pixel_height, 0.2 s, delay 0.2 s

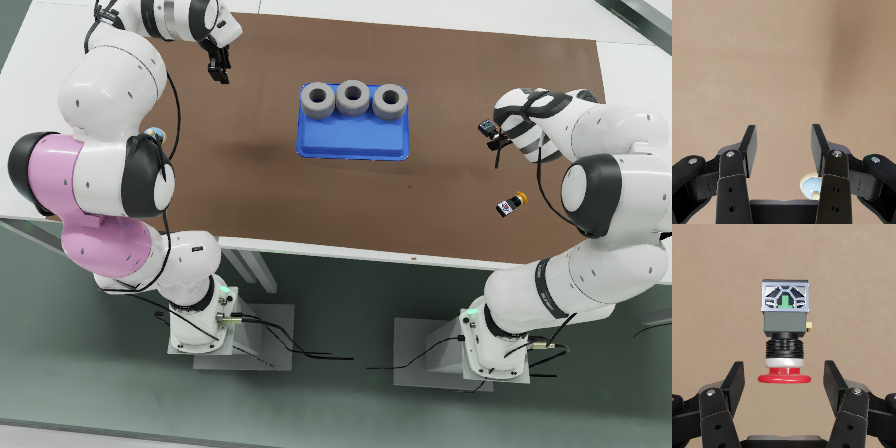R 486 1097 676, -20 93 32, 85 0 52, 64. L -279 905 755, 0 100 0, -2 0 -100, 47. Camera 1117, 1 94 35, 100 -1 0

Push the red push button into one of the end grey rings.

R500141019500500500500 L225073212500500500501
